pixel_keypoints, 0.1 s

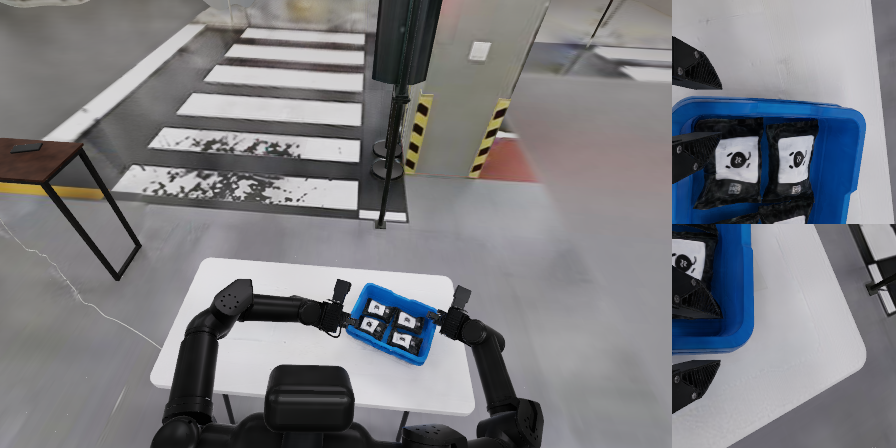R 389 366 1291, 4 22 98, 90 42 -13, 43. L 50 369 1282, 31 32 90, 91 18 -38, 42. Camera 1293, 3 -69 -72

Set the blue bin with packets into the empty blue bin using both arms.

R612644472593635475611648473 L500637474519645474502636478
